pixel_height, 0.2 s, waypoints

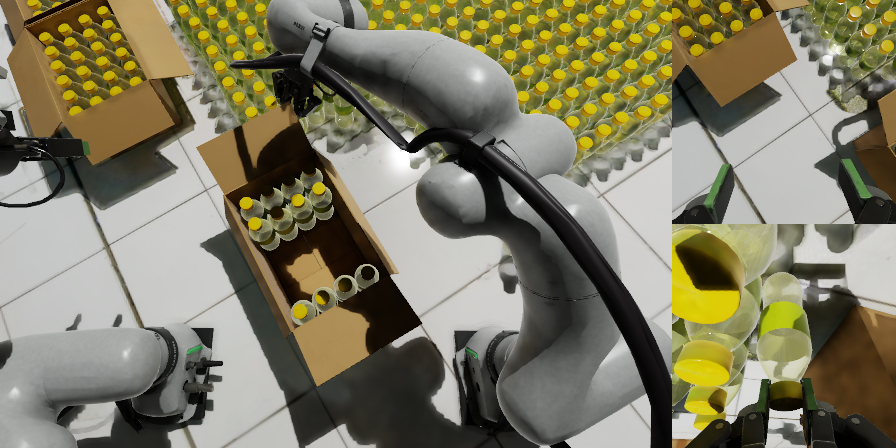R -144 766 504, -32 88 -35, 74 1 -67, 30. L -488 527 295, 0 88 48, 100 0 0, 91. Camera 929, -4 96 28, 100 4 0

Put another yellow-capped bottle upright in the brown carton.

R294107193500500500470
